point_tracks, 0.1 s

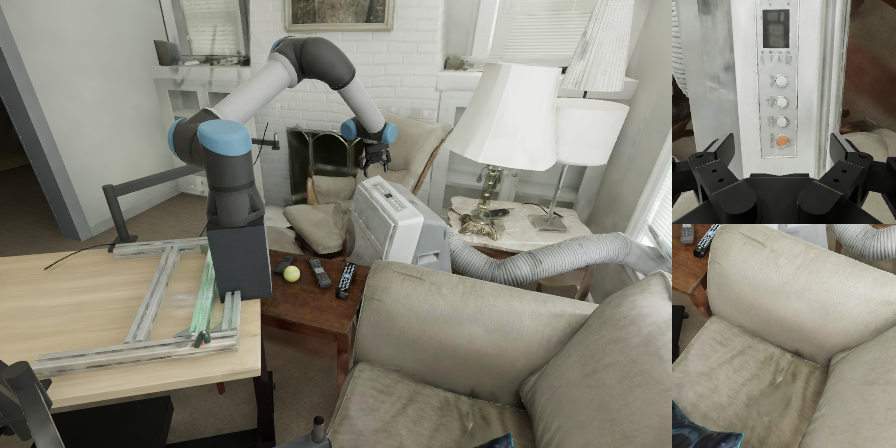R 184 -231 1579, 18 84 51, -95 28 -14, 85. Camera 866, 0 -88 -48
0: (373.0, 148.2, 1.518)
1: (387.0, 170.3, 1.586)
2: (365.5, 176.4, 1.572)

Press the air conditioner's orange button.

0: (372.8, 147.2, 1.516)
1: (386.8, 169.4, 1.584)
2: (365.3, 175.4, 1.570)
